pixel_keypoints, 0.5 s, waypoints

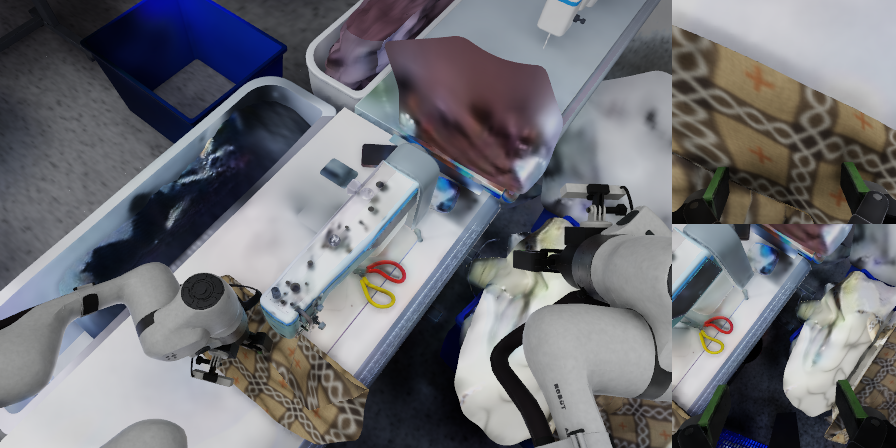R 347 53 833, -2 -2 100, 100 1 2, 86. L -213 275 1153, 4 48 88, -98 -16 13, 86. Camera 1161, 0 -49 -87

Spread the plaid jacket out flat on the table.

L363635528353656523397667528
